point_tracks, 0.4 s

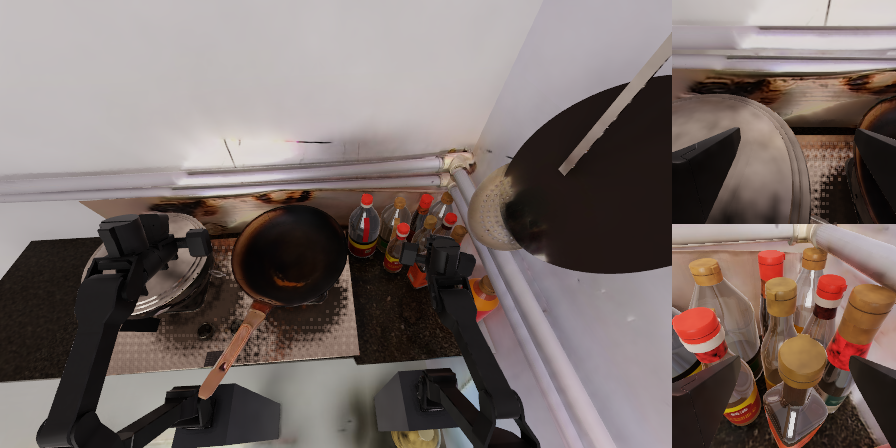R 284 67 770, 23 -42 88, 97 18 -17, 82. L -385 21 663, -5 -38 92, 100 -6 3, 86. Camera 885, -2 -62 -79
0: (437.6, 270.3, 0.665)
1: (415.3, 243.6, 0.779)
2: (451.3, 250.3, 0.762)
10: (154.6, 256.0, 0.552)
11: (204.0, 231.2, 0.664)
12: (161.2, 233.6, 0.661)

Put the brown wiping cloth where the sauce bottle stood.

0: (437.8, 273.1, 0.659)
1: (414.9, 245.7, 0.773)
2: (451.1, 252.2, 0.757)
10: (154.6, 256.0, 0.552)
11: (204.0, 231.3, 0.664)
12: (161.2, 233.6, 0.661)
